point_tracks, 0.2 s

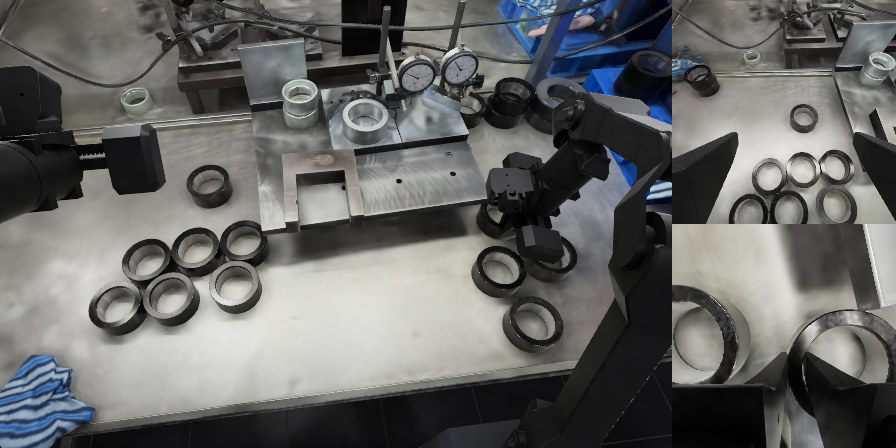R 281 9 707, -24 53 81, 9 -82 57, 10. L -264 -73 465, -6 -29 96, 100 -9 3, 86. Camera 632, -1 -54 -84
0: (553.0, 185.3, 0.610)
1: (506.7, 236.7, 0.699)
2: (504.3, 221.9, 0.715)
10: (22.8, 176.7, 0.350)
11: (142.8, 152.4, 0.466)
12: (44.2, 160.8, 0.463)

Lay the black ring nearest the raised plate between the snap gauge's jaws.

0: (568.6, 178.2, 0.589)
1: (518.4, 229.7, 0.680)
2: (516.6, 219.6, 0.692)
10: (22.8, 176.9, 0.350)
11: (142.8, 152.4, 0.466)
12: (44.1, 160.8, 0.463)
